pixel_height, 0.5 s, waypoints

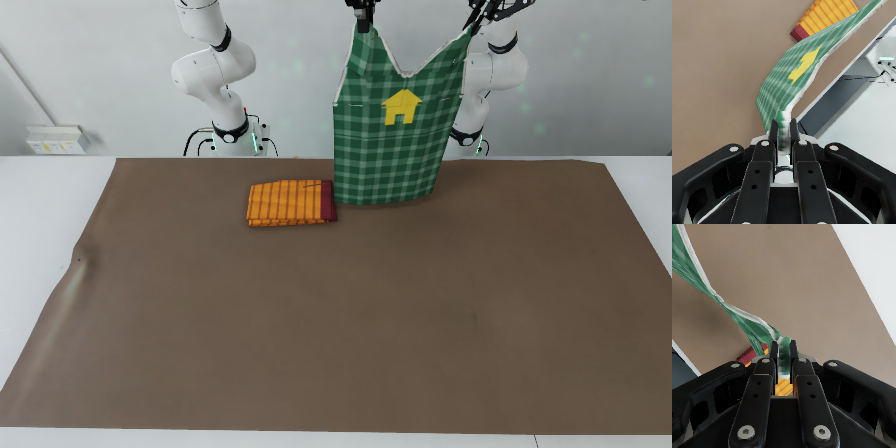R 52 335 670, 10 92 -37, -56 -26 -79, 12. L 243 340 677, -27 96 3, -69 -22 69, 12. Camera 879, 0 81 59, 100 -1 0

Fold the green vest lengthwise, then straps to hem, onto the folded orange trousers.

R367025545535521468488 L470023546517479509488
